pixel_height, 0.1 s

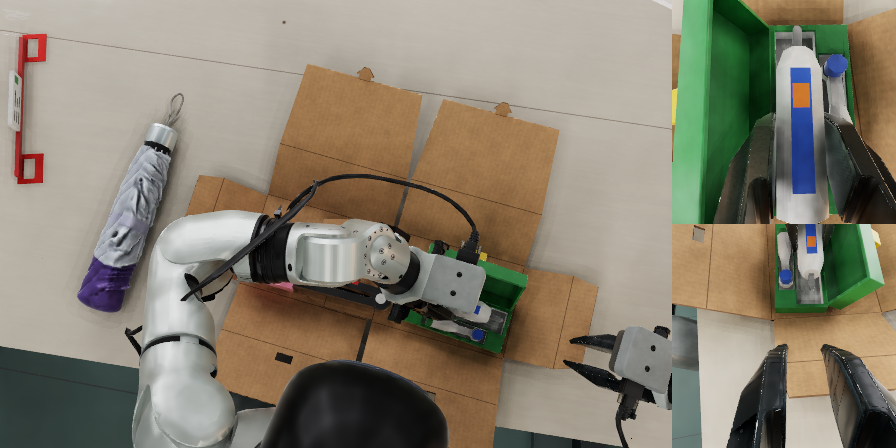R 260 840 44, -72 64 27, 35 0 94, 21. L 136 891 105, 64 73 -23, -34 1 -94, 24. Camera 922, 0 98 22, 100 0 0

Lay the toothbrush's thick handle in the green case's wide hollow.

R579354082500500500499 L453304025499500500476
